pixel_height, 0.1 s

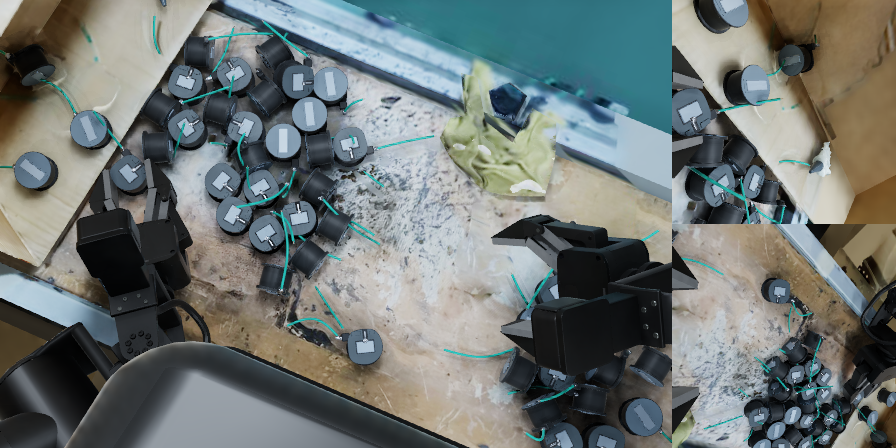R 152 770 68, -60 79 15, -12 -28 95, 72. L -204 870 178, -23 43 87, 97 0 25, 36. Camera 898, 0 99 15, 100 0 0

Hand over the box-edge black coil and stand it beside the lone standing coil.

R501272132499508497493 L129184057500501500464
